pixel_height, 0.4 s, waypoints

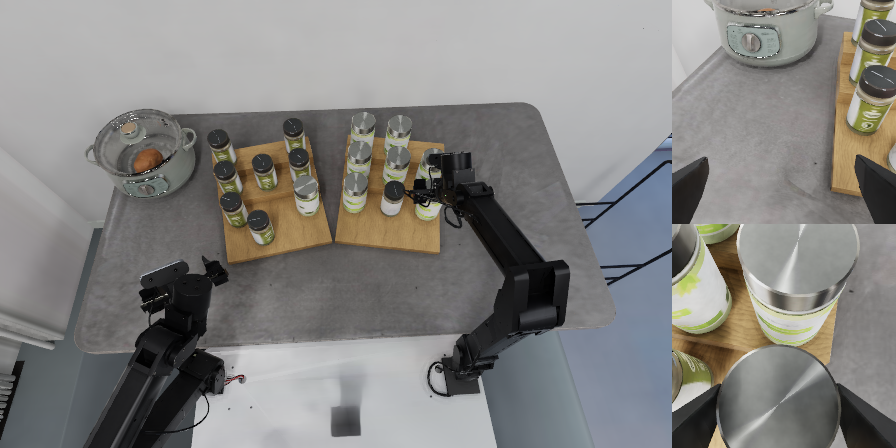R 259 841 538, -4 81 59, 100 0 6, 65. L -326 766 289, -38 49 78, 91 2 42, 85. Camera 976, 0 89 46, 100 0 0

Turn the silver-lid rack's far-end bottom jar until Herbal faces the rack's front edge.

R432188140503438500459 L228250181516485506499
